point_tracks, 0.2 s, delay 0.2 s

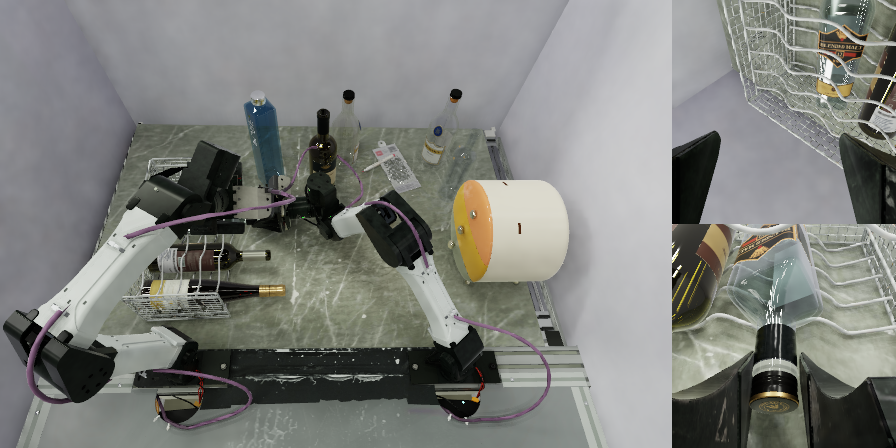R -208 -14 1032, -99 9 -5, -10 -87 49, 29. L -266 -59 811, -6 -16 98, 0 99 16, 86. Camera 931, 4 -52 -85
0: (302.1, 214.9, 1.039)
1: (256.1, 227.0, 1.020)
2: (256.1, 210.8, 1.044)
10: (188.3, 201.3, 0.692)
11: (207.4, 220.7, 0.819)
12: (204.7, 168.9, 0.802)

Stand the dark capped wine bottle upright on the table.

0: (306.5, 212.0, 1.026)
1: (260.0, 219.0, 1.017)
2: (260.1, 212.5, 1.027)
10: (188.3, 201.3, 0.692)
11: (207.5, 220.8, 0.819)
12: (204.7, 168.8, 0.802)
